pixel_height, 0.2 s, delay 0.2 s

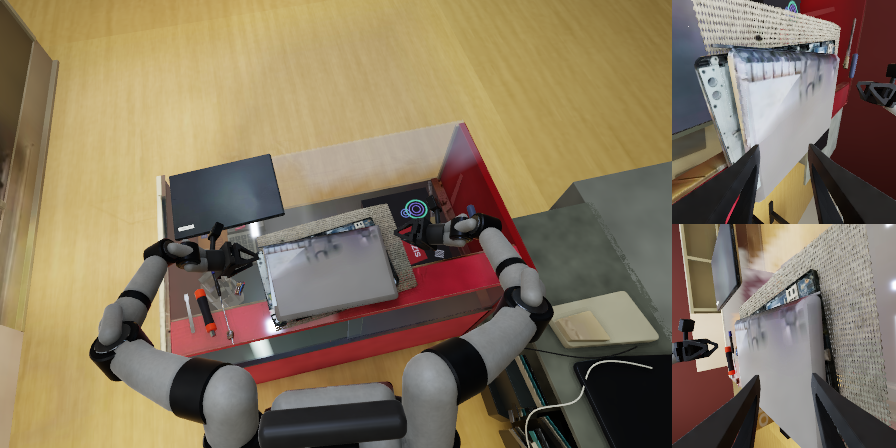R 163 1056 519, -81 53 25, 56 83 5, 41. L -258 1057 444, 77 59 24, 57 -81 14, 38. Camera 1162, -2 88 47, 100 2 0

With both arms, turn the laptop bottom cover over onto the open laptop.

R405236111497502499501 L252260105500500500499
